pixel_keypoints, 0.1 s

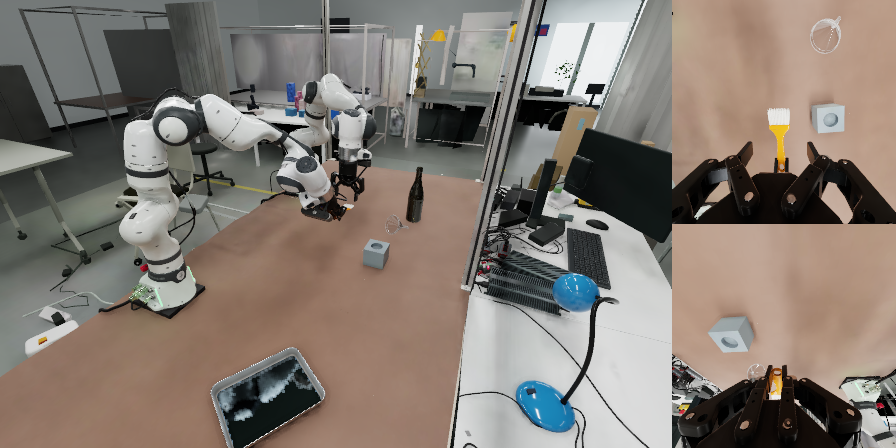R 3 -31 1341, 29 46 84, -89 -21 42, 19. L 42 -108 1373, -4 88 48, 87 27 -41, 87. Camera 858, 0 -87 -50

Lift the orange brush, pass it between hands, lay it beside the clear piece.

R497468506507490509503489503 L513422492522468491500459492
